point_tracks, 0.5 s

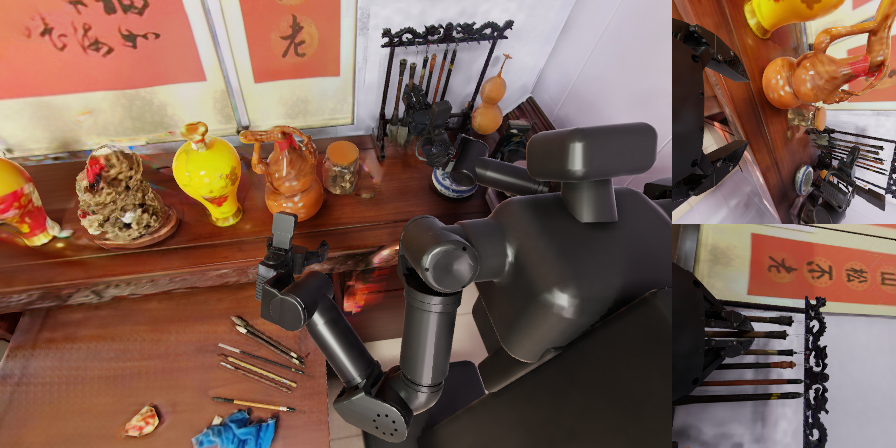R 231 -422 1137, -25 -88 39, 97 -22 13, 14. L -82 39 988, 22 -31 93, 97 19 -16, 103. Camera 1173, 0 -59 -81
0: (423.2, 118.5, 1.090)
1: (404.8, 89.8, 1.135)
2: (415.1, 87.9, 1.140)
10: (291.0, 255.3, 0.877)
11: (327.4, 242.8, 0.978)
12: (284.2, 233.7, 0.998)

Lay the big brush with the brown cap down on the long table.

0: (425.1, 119.8, 1.083)
1: (408.6, 90.4, 1.128)
2: (414.6, 89.2, 1.131)
